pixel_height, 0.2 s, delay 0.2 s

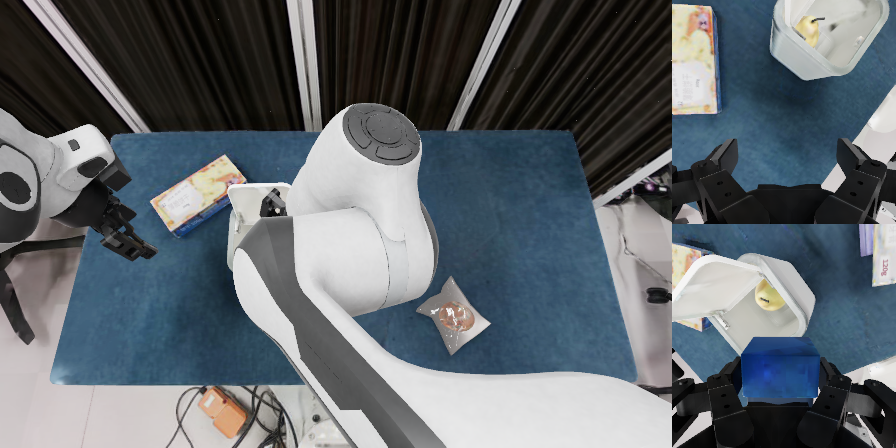R -72 581 199, -33 94 2, 76 28 -59, 62. L -322 596 223, 23 97 -4, 61 -18 -77, 85. Camera 864, 0 93 37, 100 0 0

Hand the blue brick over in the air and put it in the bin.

R266240263509449473460 L133220273504496507501
